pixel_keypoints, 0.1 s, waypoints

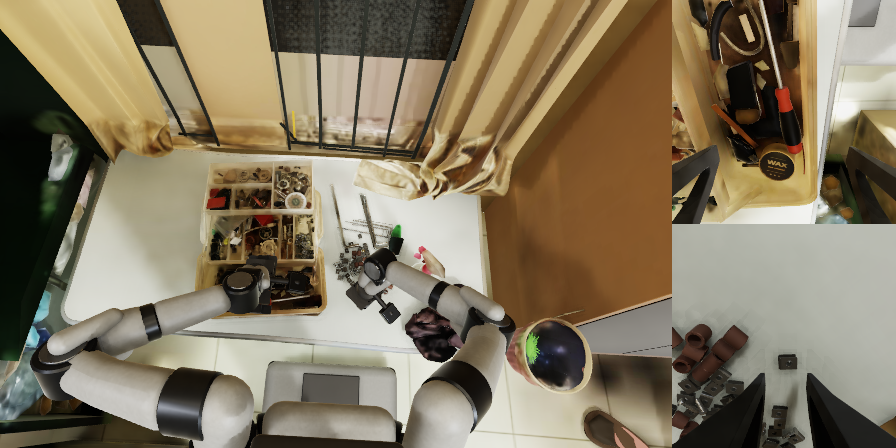R 82 208 1204, -1 39 92, -75 61 -26, 29. L -179 163 1033, -2 38 92, -6 92 -38, 89. Camera 1220, 1 -39 -92

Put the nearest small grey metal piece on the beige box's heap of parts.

R532593503536600504521619502 L421580499
